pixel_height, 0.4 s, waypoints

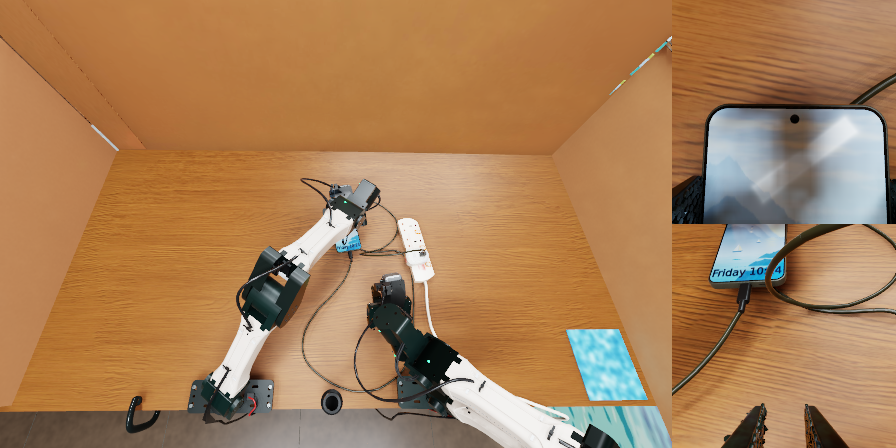R 120 745 176, -20 58 79, 98 7 19, 20. L 32 802 419, -9 87 48, 98 0 18, 76. Camera 851, 1 90 44, 100 -2 0

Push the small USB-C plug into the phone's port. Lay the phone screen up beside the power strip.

R396288108490499502492 L354217056506499502486
